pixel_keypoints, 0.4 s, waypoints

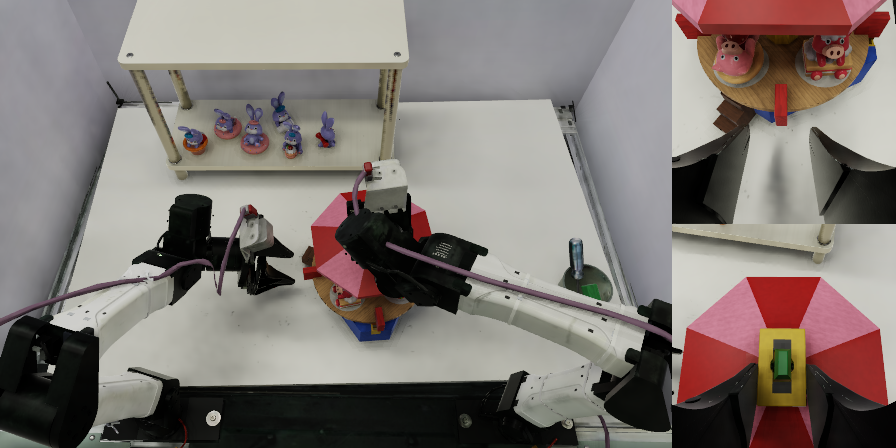R 62 8 828, -10 -48 87, 99 -13 4, 36. L -87 74 915, 95 4 31, 13 85 -51, 50. Camera 942, -1 -53 -85

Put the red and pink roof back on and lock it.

R552574513526515512550511512 L384560500454588500450536500
